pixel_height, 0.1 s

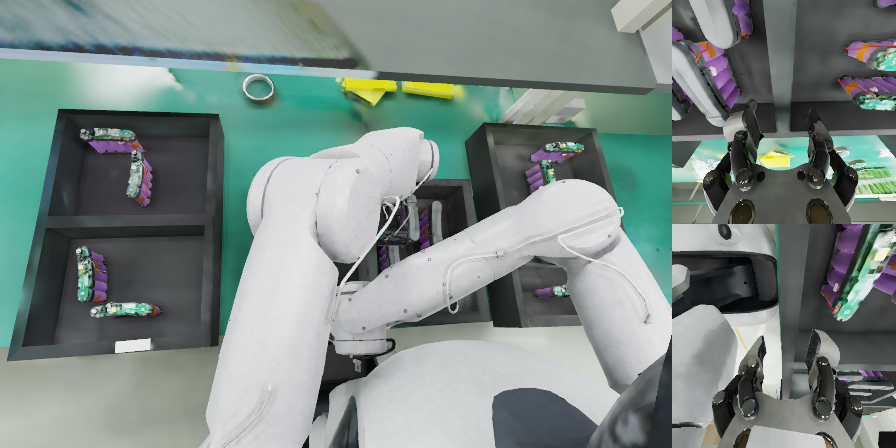R 121 793 20, 0 100 0, -5 0 100, 58. L 204 792 289, 0 100 0, -100 0 -5, 64. Camera 927, 14 95 29, 99 -15 0

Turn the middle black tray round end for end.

R337320117500502500499 L370208118500501500501
